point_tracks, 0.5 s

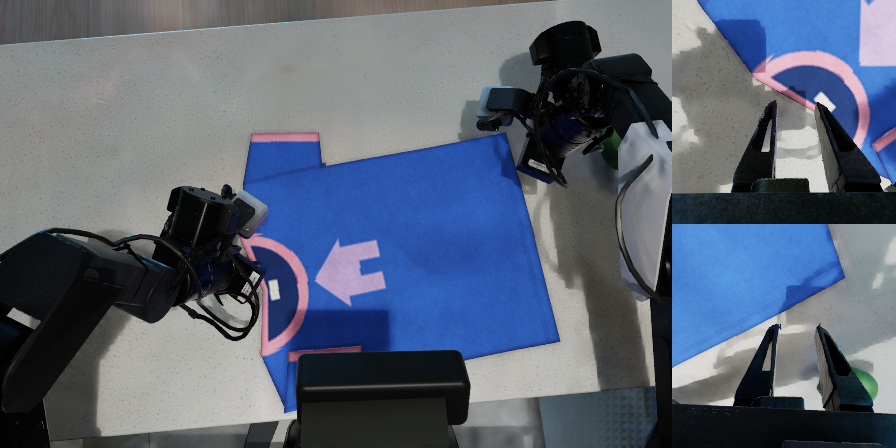R 262 -93 981, -10 19 98, 37 -90 21, 30. L -120 45 964, 30 -8 95, 81 55 -21, 29. Camera 1014, 0 -25 -97
0: (566.2, 126.2, 0.864)
1: (524.3, 171.3, 0.976)
2: (535.7, 138.8, 0.987)
10: (202.8, 270.5, 0.850)
11: (260.2, 268.6, 0.959)
12: (231.4, 247.9, 0.969)

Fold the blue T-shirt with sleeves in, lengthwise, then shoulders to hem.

0: (531.4, 121.8, 0.878)
1: (507.8, 158.1, 0.996)
2: (511.9, 122.0, 0.999)
10: (223.4, 222.0, 0.854)
11: (262.8, 232.6, 0.971)
12: (228.0, 221.0, 0.976)
